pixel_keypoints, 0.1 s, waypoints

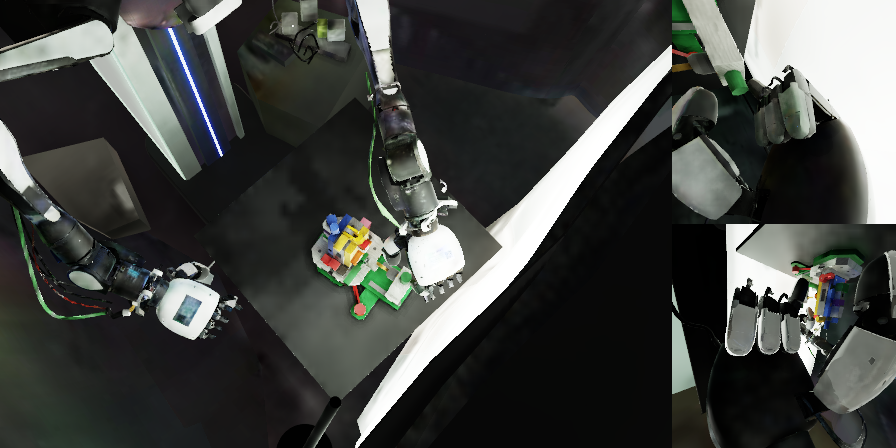R -226 123 1127, 52 -41 75, -76 -63 18, 55, tips 35 114 71, 39 35 78, 22 74 5, 36 74 -9, 47 74 -25. L 131 91 1114, -57 57 59, 64 76 -12, 38, tips 42 -105 77, 42 -39 78, 28 -73 16, 41 -70 3, 56 -67 -11. Camera 1244, 0 -27 -96

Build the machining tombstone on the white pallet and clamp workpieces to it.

R337647500398617499367576501t500499500i500502500 L634468501599551490570505480t500493501i500506501
